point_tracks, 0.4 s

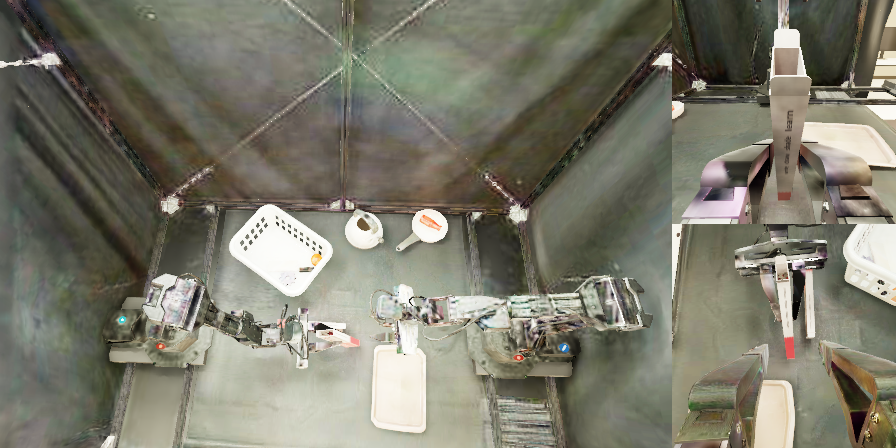R 89 244 963, -71 31 63, 2 -89 46, 40. L 5 304 1084, 100 3 7, 1 90 -44, 16. Camera 1234, 0 -44 -90
0: (415.7, 318.4, 0.887)
1: (373.9, 339.4, 0.949)
2: (373.3, 314.0, 0.977)
10: (292.7, 337.4, 1.075)
11: (337.8, 344.5, 1.076)
12: (337.7, 330.9, 1.092)

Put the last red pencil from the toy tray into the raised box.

0: (468.4, 320.1, 0.878)
1: (427.3, 344.5, 0.947)
2: (424.6, 314.4, 0.979)
10: (293.7, 327.1, 1.040)
11: (338.5, 333.0, 1.067)
12: (338.1, 325.4, 1.078)
